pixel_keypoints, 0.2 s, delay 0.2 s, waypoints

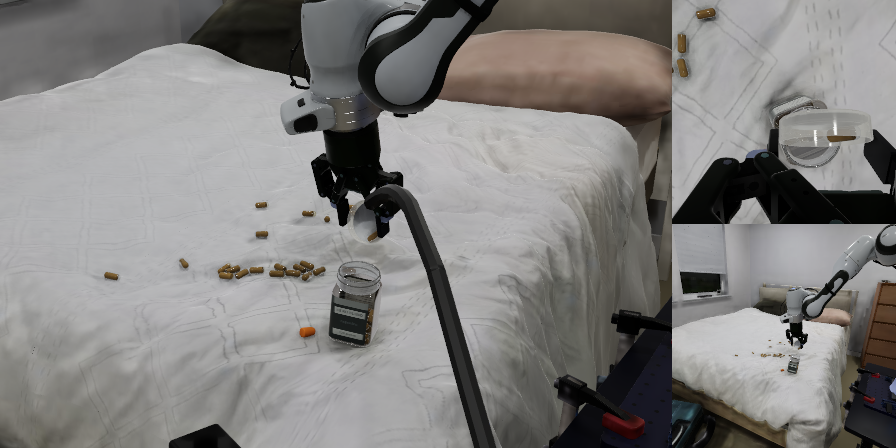R 40 2 1301, 13 83 53, 78 24 -57, 66. Camera 687, 0 -92 -39

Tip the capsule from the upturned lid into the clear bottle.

R492430486509502495534514512
